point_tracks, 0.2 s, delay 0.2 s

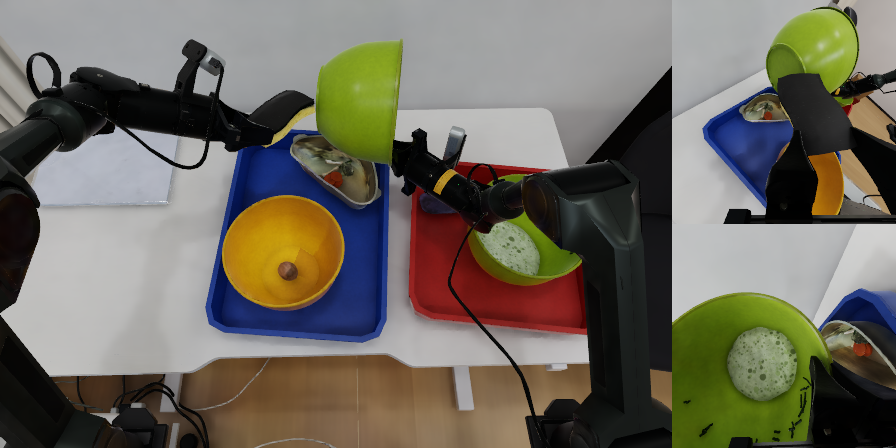R 96 -151 842, -68 -57 47, -2 65 76, 6. L -123 -147 677, 76 3 65, 57 46 -68, 55. Camera 849, 0 -45 -89
0: (434.9, 177.8, 0.786)
1: (386.6, 140.2, 0.833)
2: (385.2, 150.7, 0.852)
10: (178.8, 114.0, 0.599)
11: (267.2, 136.5, 0.651)
12: (245.7, 121.4, 0.702)

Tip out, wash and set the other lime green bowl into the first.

0: (435.7, 177.3, 0.786)
1: (387.1, 141.2, 0.835)
2: (386.0, 149.4, 0.850)
10: (201.2, 91.1, 0.600)
11: (277.6, 126.4, 0.667)
12: (266.6, 119.9, 0.694)
